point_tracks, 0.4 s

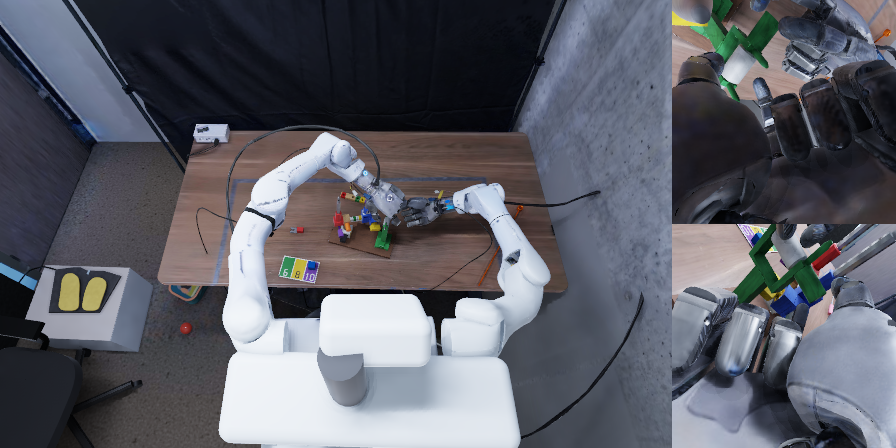R 190 -49 1338, -96 16 -22, 13 -44 -89, 32, tips -53 -144 239, -49 -184 239, -25 -147 137, -3 -149 133, 15 -155 126. L 171 -13 1300, 17 27 95, 96 19 -22, 34, tips -73 145 227, -73 188 228, -35 153 129, -16 156 127, 5 164 120. Camera 1321, -2 -48 -88
0: (422.0, 204.9, 1.365)
1: (388.7, 213.4, 1.362)
2: (392.5, 206.3, 1.315)
3: (-0.053, -0.144, 0.239)
4: (-0.049, -0.184, 0.239)
5: (-0.025, -0.147, 0.137)
6: (-0.003, -0.149, 0.133)
7: (0.015, -0.155, 0.126)
10: (384.9, 209.3, 1.187)
11: (394.5, 221.6, 1.294)
12: (378.7, 218.6, 1.306)
13: (-0.073, 0.145, 0.227)
14: (-0.073, 0.188, 0.228)
15: (-0.035, 0.153, 0.129)
16: (-0.016, 0.156, 0.127)
17: (0.005, 0.164, 0.120)

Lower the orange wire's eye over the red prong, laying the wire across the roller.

0: (423.9, 193.3, 1.388)
1: (390.9, 202.7, 1.401)
2: (393.3, 196.4, 1.351)
10: (379.1, 195.8, 1.154)
11: (393.0, 212.0, 1.253)
12: (375.7, 211.7, 1.269)
